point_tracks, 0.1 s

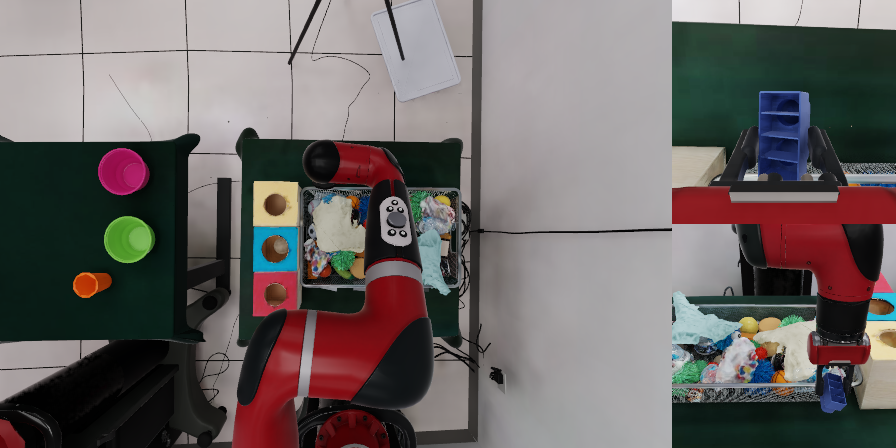R -29 -181 905, 0 -17 99, 100 -1 0, 36. Camera 1036, 2 -1 -100
0: (325.2, 163.0, 0.786)
1: (317.2, 164.4, 0.904)
2: (335.6, 164.2, 0.905)

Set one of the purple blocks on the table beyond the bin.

0: (325.9, 168.2, 0.840)
1: (323.2, 168.1, 0.958)
2: (329.5, 168.0, 0.958)
